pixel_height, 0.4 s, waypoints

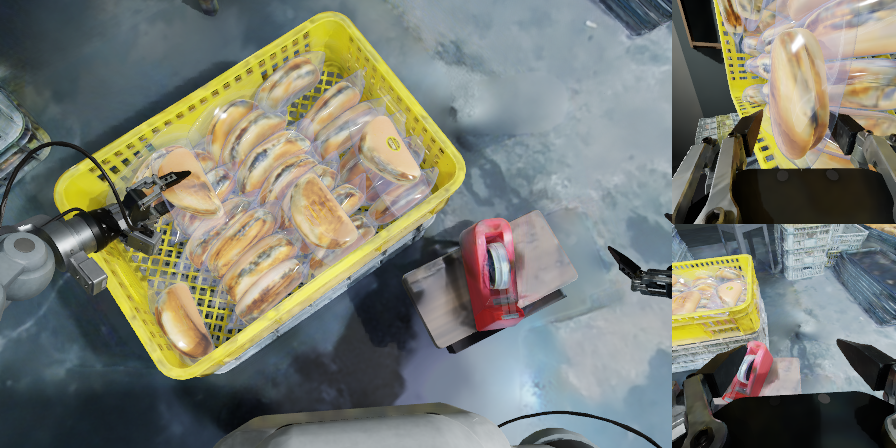R 443 801 192, -38 58 72, 88 -2 47, 101. L -270 948 309, 64 50 58, -35 87 -35, 69. Camera 1334, 0 97 24, 100 0 0

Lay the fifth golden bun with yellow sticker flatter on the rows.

L182187386500500500502
